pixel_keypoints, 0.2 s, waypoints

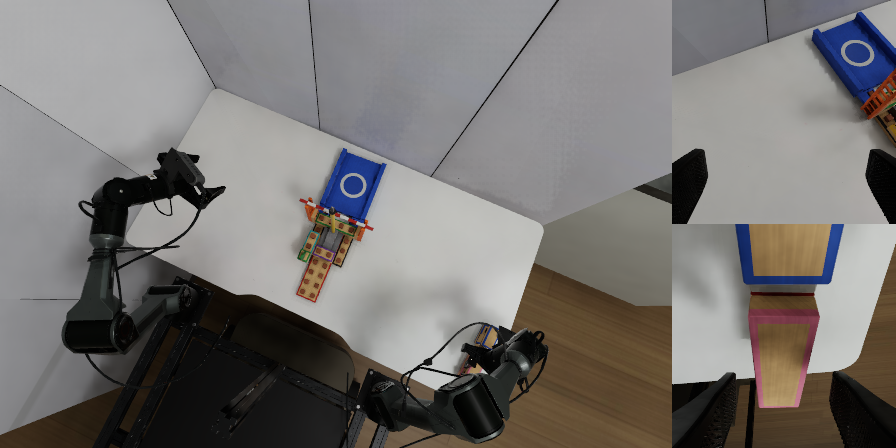R 388 397 1009, -18 56 81, 86 49 -14, 57. L -313 -120 901, 53 -30 79, 66 74 -17, 98. Camera 1151, 0 -22 -97

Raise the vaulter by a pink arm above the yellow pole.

R664701519624709511651735512 L328442500388454499357400501
